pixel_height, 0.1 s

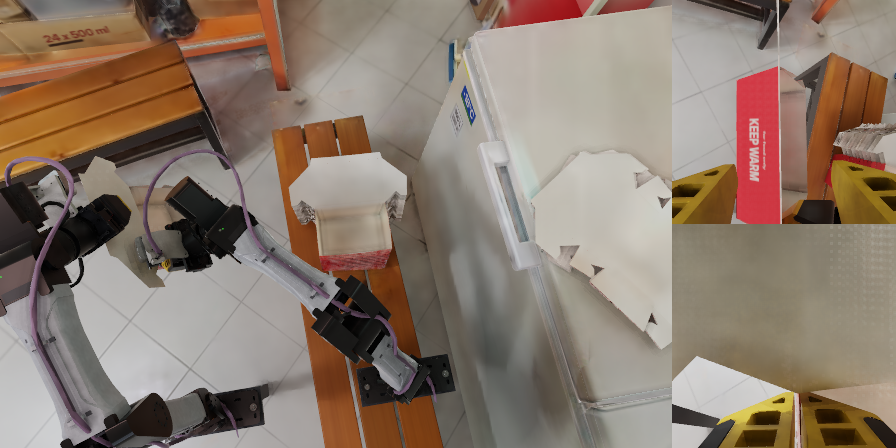R -331 825 179, -77 59 -26, -38 -9 92, 2. L -400 712 232, 1 81 59, 83 -34 45, 49. Camera 1222, 0 96 29, 100 0 0

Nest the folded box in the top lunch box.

R168261396500500500499 L101227530496501498501
